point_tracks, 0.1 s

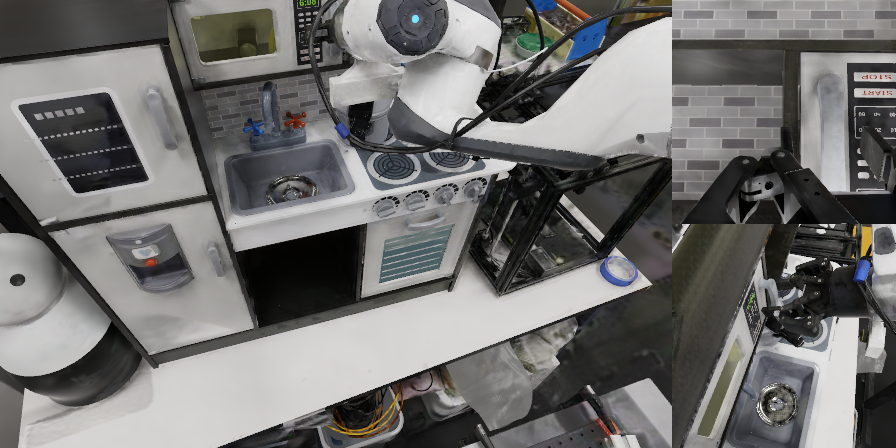R 1 -335 731, -23 -38 89, -96 21 -17, 54. Camera 1151, 0 -64 -77
0: (355.7, 28.2, 0.624)
1: (356.9, 27.6, 0.737)
2: (315.8, 33.1, 0.725)

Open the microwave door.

0: (353.7, 29.1, 0.624)
1: (354.9, 28.5, 0.738)
2: (313.8, 34.0, 0.725)
